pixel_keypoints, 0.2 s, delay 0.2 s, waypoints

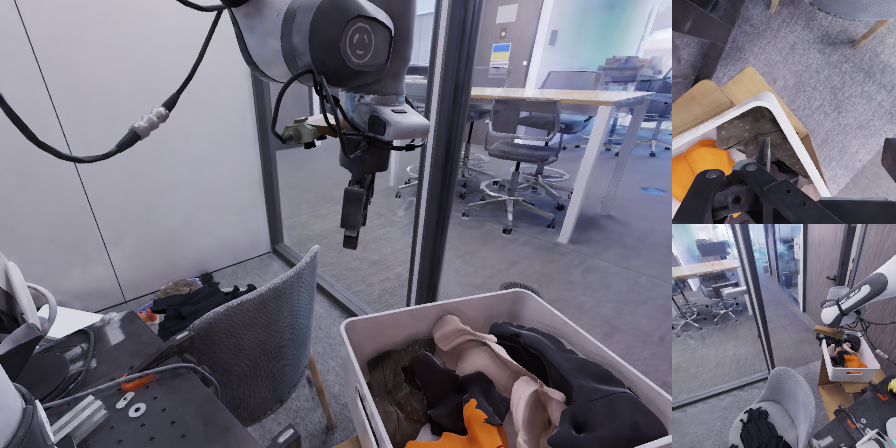R 31 18 538, -9 89 44, 24 -41 88, 82. Camera 545, -3 -91 -42

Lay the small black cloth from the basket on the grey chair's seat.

R625450373602592387604539393
